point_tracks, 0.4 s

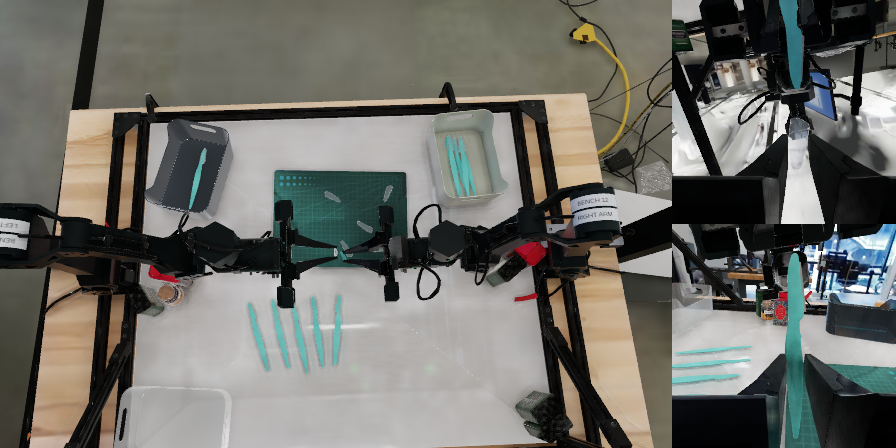R 25 63 921, -99 7 9, -5 -98 21, 11. L -10 49 818, 100 -3 4, -3 -100 7, 12. Camera 1017, 1 -26 -97
0: (412.5, 253.1, 0.911)
1: (349.7, 264.8, 0.918)
2: (348.8, 249.0, 0.924)
10: (259.0, 254.9, 0.813)
11: (329.7, 243.1, 0.819)
12: (330.3, 262.2, 0.816)

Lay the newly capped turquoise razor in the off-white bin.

0: (408.5, 249.4, 0.910)
1: (345.3, 257.5, 0.906)
2: (344.8, 246.9, 0.908)
10: (261.9, 255.5, 0.814)
11: (332.7, 247.3, 0.817)
12: (333.1, 259.1, 0.816)
